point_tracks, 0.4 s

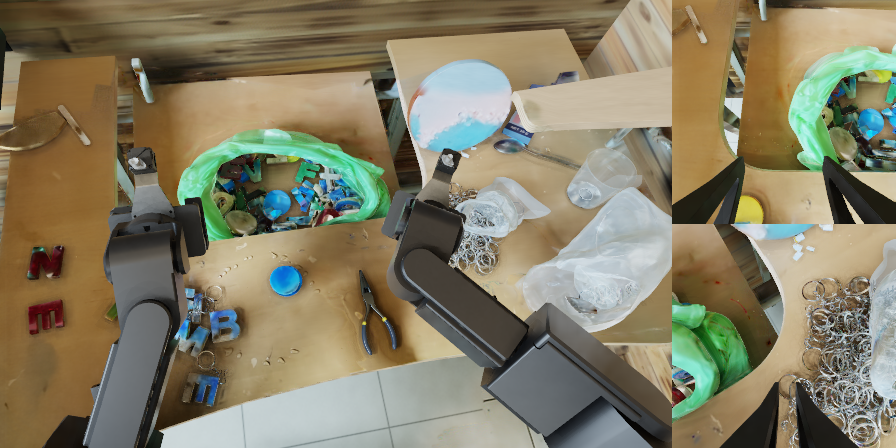R 129 -7 737, 10 -8 99, 93 36 -7, 13. L -230 -12 648, -21 -29 93, 97 -14 17, 60. Camera 750, 10 -43 -90
0: (425.4, 226.3, 0.618)
1: (408.8, 215.8, 0.738)
2: (428.8, 223.3, 0.736)
10: (154.5, 244.7, 0.536)
11: (197.3, 211.5, 0.655)
12: (137.0, 219.6, 0.642)

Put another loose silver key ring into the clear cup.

0: (424.9, 229.8, 0.622)
1: (408.2, 219.6, 0.742)
2: (428.6, 227.2, 0.740)
10: (154.5, 244.7, 0.537)
11: (197.6, 211.6, 0.656)
12: (136.9, 219.7, 0.642)
